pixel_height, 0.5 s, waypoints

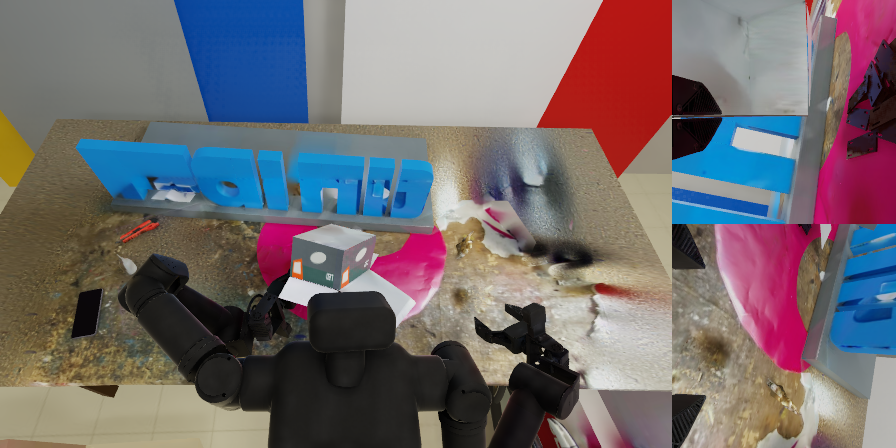R 473 1098 421, -31 59 75, 93 1 38, 103. L -73 1064 564, 43 17 89, -89 23 39, 2. Camera 1258, 2 83 55, 100 -2 0

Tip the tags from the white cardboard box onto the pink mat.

L298262205472500493498
